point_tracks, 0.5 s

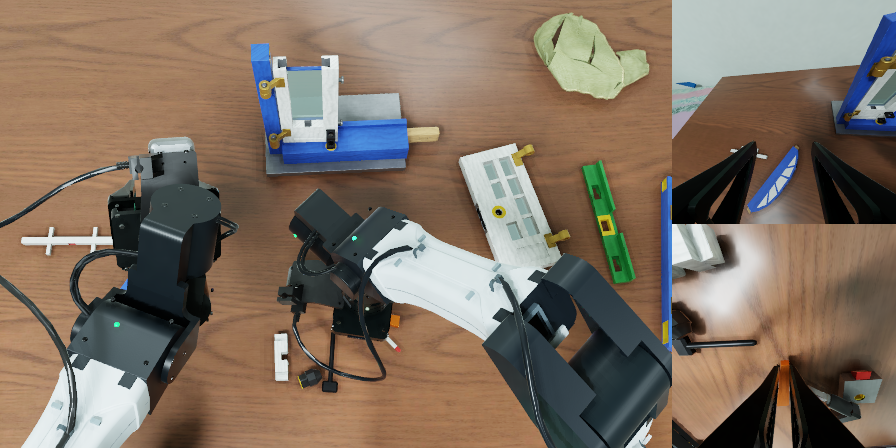R 31 116 901, -5 38 92, 15 -91 38, 10. L -188 -38 749, -26 -59 76, 96 -8 27, 55. Camera 901, 0 -34 -94
0: (367.9, 285.7, 0.790)
1: (358.2, 324.3, 0.895)
2: (361.4, 302.3, 0.907)
10: (171.2, 259.1, 0.658)
11: (197.1, 186.4, 0.759)
12: (125.8, 191.2, 0.739)

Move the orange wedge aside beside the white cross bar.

0: (365.3, 279.1, 0.741)
1: (352.9, 312.5, 0.851)
2: (354.8, 296.7, 0.857)
10: (171.1, 259.1, 0.658)
11: (196.8, 186.4, 0.759)
12: (126.1, 191.1, 0.739)
